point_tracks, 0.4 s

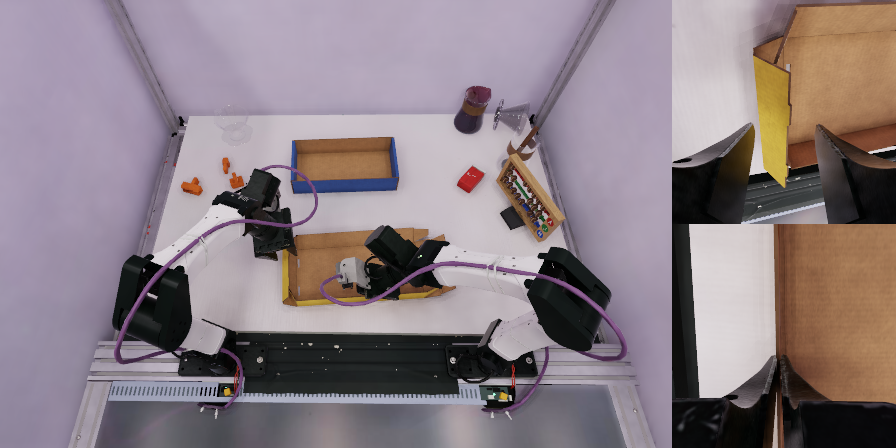R 85 172 960, -54 44 71, -6 -87 49, 3. L -126 70 979, 26 25 93, 95 -23 -21, 48. Camera 966, -2 -49 -87
0: (404.8, 278.5, 0.874)
1: (372.0, 300.1, 0.954)
2: (371.0, 291.1, 0.965)
10: (263.4, 242.5, 0.867)
11: (297.5, 249.4, 0.972)
12: (271.8, 255.3, 0.986)

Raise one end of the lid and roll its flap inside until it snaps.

0: (402.8, 276.0, 0.883)
1: (370.0, 294.1, 0.967)
2: (369.7, 286.2, 0.977)
10: (270.4, 215.0, 0.895)
11: (300.0, 228.3, 1.005)
12: (267.0, 240.2, 1.004)
